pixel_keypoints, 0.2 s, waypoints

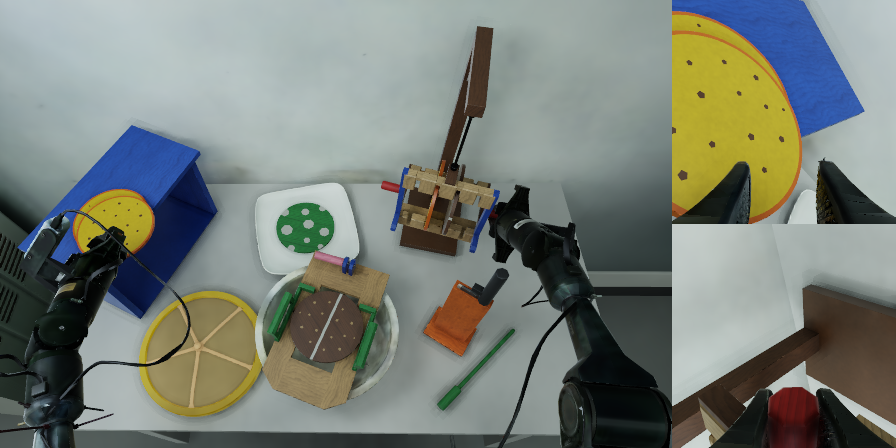R 317 -20 885, -2 -29 96, -21 94 28, 17. L -373 28 745, -11 -55 83, 66 -66 -36, 26. Camera 944, -2 -51 -86

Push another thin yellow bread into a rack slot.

R685513500662478503658492497 L262624509283528497275554499
